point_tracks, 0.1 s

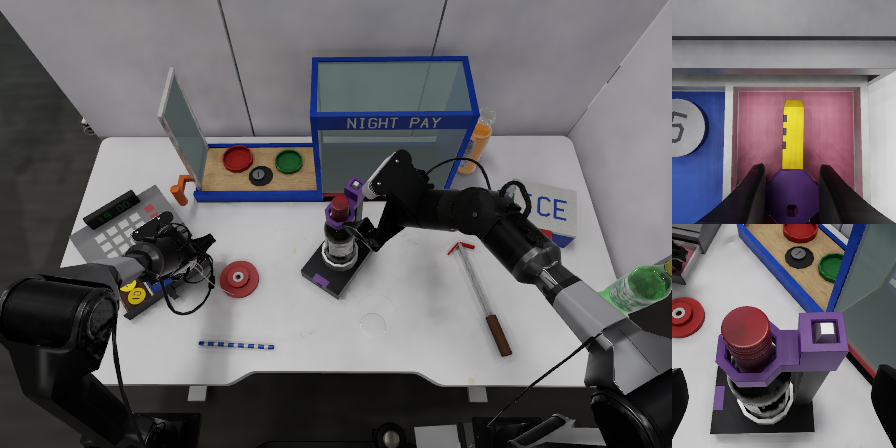R 53 -32 697, -62 -8 78, 58 -72 38, 99. L -322 78 902, -25 15 96, 77 -57 29, 27. Camera 855, -1 -47 -88
0: (425.1, 207.9, 0.603)
1: (347.8, 230.7, 0.675)
2: (387.4, 179.8, 0.720)
10: (179.0, 256.5, 0.787)
11: (194.6, 254.2, 0.909)
12: (175.4, 267.5, 0.895)

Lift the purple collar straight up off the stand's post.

0: (425.2, 207.9, 0.603)
1: (347.7, 230.8, 0.675)
2: (387.4, 179.7, 0.720)
10: (175.0, 251.3, 0.760)
11: (189.9, 251.0, 0.881)
12: (174.3, 261.5, 0.870)
